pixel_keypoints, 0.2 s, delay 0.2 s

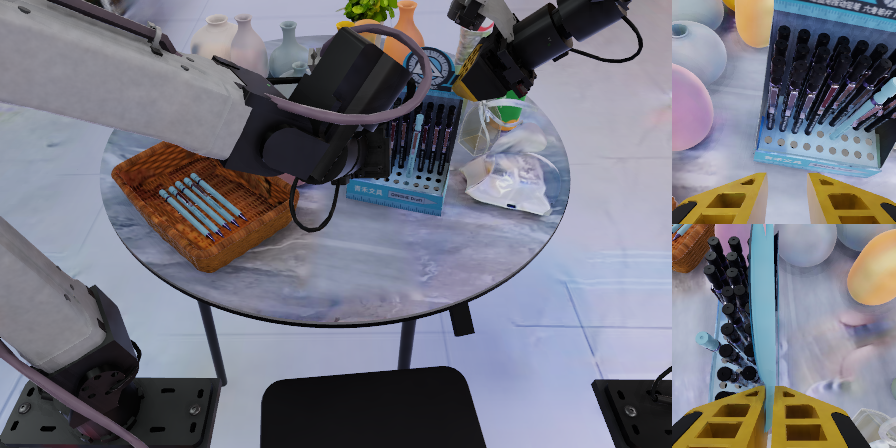R 166 -183 623, -66 31 69, 30 -73 61, 1. L 26 -97 586, 23 -19 95, 97 1 -23, 19. Camera 493, -1 -70 -71

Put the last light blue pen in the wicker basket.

R712215502625301507627291502 L532416505564384495536378492
